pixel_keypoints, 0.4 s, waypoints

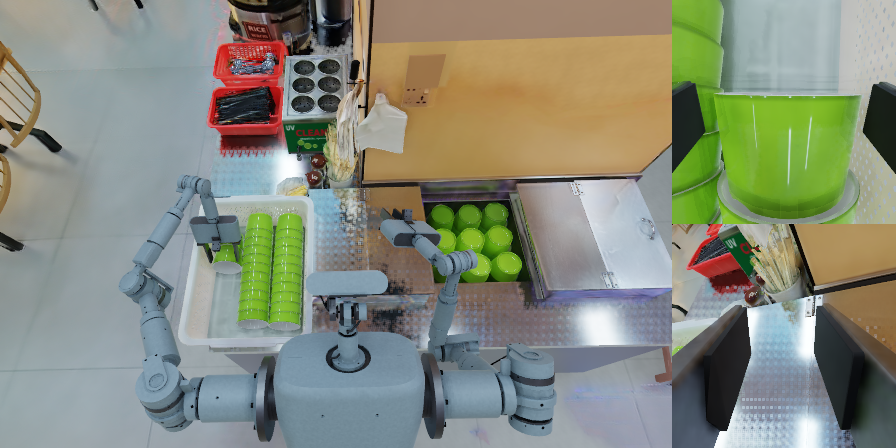R 168 -32 1265, -34 -45 83, 92 4 40, 36. L -401 121 1441, 3 77 63, -100 3 0, 88. Camera 1427, -2 -48 -88

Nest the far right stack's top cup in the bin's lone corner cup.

R572511500544484499561485502 L380521485372560485402558485
